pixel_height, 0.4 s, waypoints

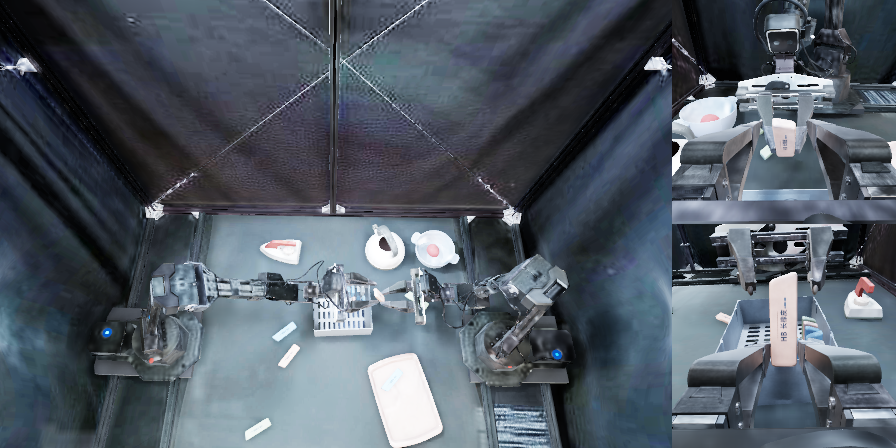R 146 1137 324, -99 15 -1, 0 4 100, 20. L 111 1094 325, 100 9 2, 2 -1 -100, 39. Camera 1252, 1 90 44, 100 -1 0

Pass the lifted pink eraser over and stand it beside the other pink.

R384298114500500500480 L373294157499501500495
